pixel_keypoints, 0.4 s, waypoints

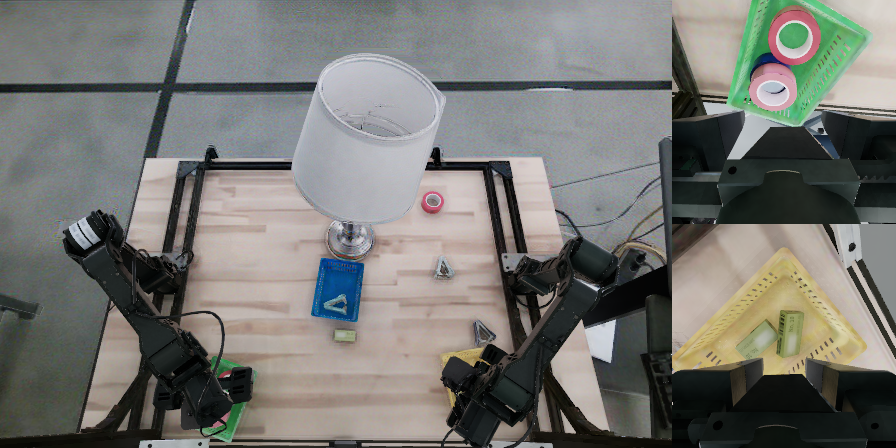R 297 368 896, 4 41 91, -56 77 -32, 35. L -259 375 863, 3 70 72, 100 -9 4, 78. Camera 1052, -1 -42 -91

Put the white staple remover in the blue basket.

R654743480647720489627774476 L362728500402761500354768500
